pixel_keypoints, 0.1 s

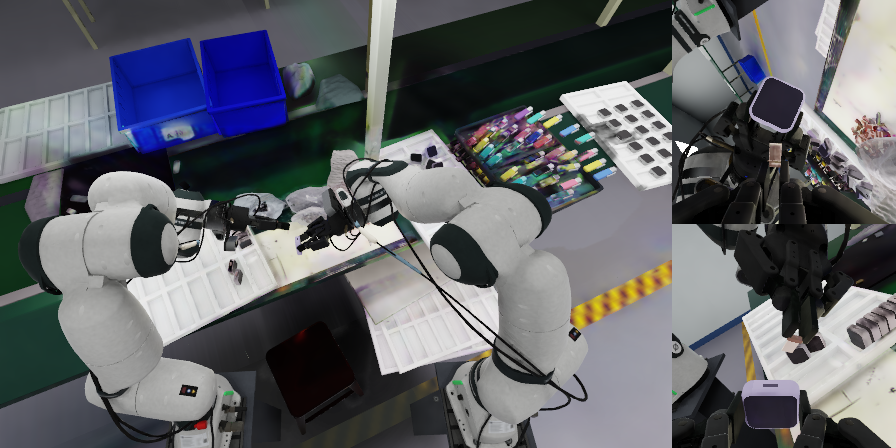R -110 61 1107, -86 47 18, -11 -52 84, 47. L -156 7 1095, 97 16 20, -18 -14 97, 13. Camera 1147, -2 -51 -86

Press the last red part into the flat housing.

R492499505459528520459520490 L410495494450503488449504499
